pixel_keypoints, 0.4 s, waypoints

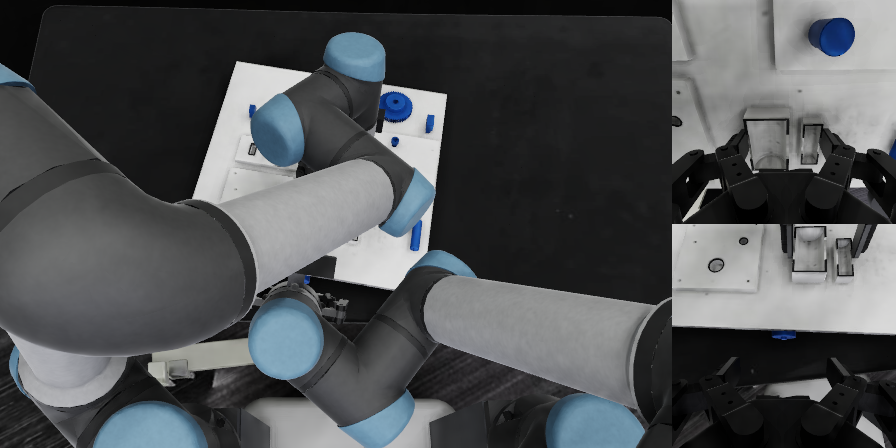R -59 106 919, -2 -4 100, 99 15 3, 85. L 5 -15 986, -7 66 74, 98 17 -6, 69. Camera 971, 1 -36 -93

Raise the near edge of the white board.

R456629500423599500496615501 L508405503534499502470482502
